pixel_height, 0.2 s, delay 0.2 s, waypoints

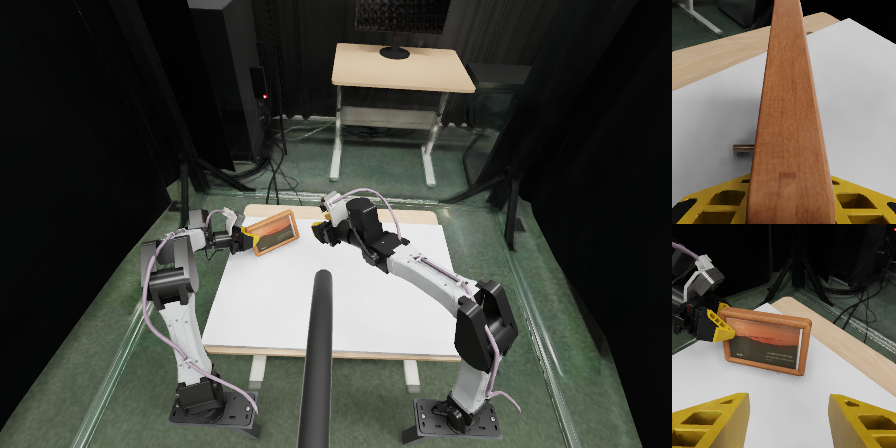R -20 635 544, -65 40 65, 71 0 70, 39. L -256 813 622, 85 33 41, 50 -32 -80, 22. Camera 914, 2 76 64, 100 -3 0

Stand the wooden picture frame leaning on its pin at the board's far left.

R322221279500499501501 L255237100501501500478
